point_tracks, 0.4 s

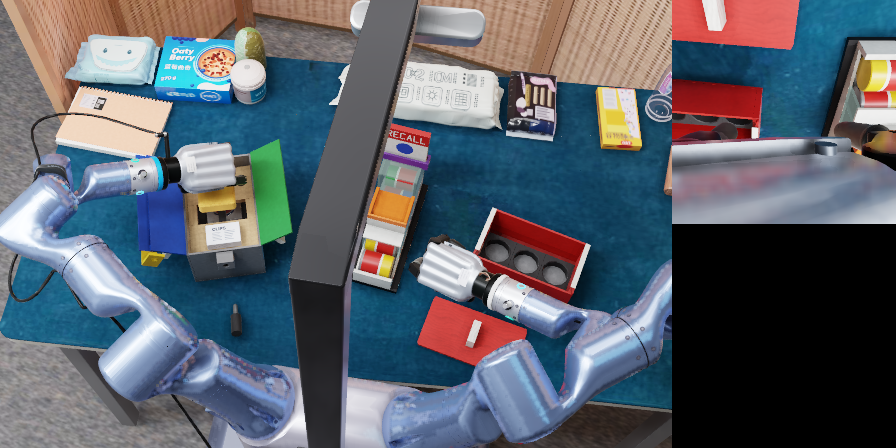R 196 78 1452, 12 9 99, -96 -26 14, 76, tips -23 59 137, -29 153 136, -29 83 76, -47 87 73, -63 88 64. L -224 -77 1544, -3 35 94, 99 -12 7, 57, tips 33 71 137, 38 146 134, 36 85 76, 53 87 71, 71 91 66. Camera 1463, 0 -48 -87
0: (449.4, 266.6, 1.333)
1: (475.5, 276.5, 1.445)
2: (421.9, 261.9, 1.459)
3: (-0.023, 0.059, 0.137)
4: (-0.029, 0.153, 0.136)
5: (-0.029, 0.083, 0.076)
6: (-0.047, 0.087, 0.073)
7: (-0.063, 0.088, 0.064)
10: (206.7, 155.1, 1.431)
11: (235.3, 180.2, 1.546)
12: (193.5, 184.9, 1.541)
13: (0.033, 0.071, 0.137)
14: (0.038, 0.146, 0.134)
15: (0.036, 0.085, 0.076)
16: (0.053, 0.087, 0.071)
17: (0.071, 0.091, 0.066)

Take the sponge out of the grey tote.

0: (449.5, 266.9, 1.333)
1: (477.4, 277.1, 1.445)
2: (420.2, 261.6, 1.459)
3: (-0.023, 0.060, 0.137)
4: (-0.029, 0.152, 0.136)
10: (212.9, 178.7, 1.400)
11: (243.1, 202.7, 1.513)
12: (204.4, 206.6, 1.512)
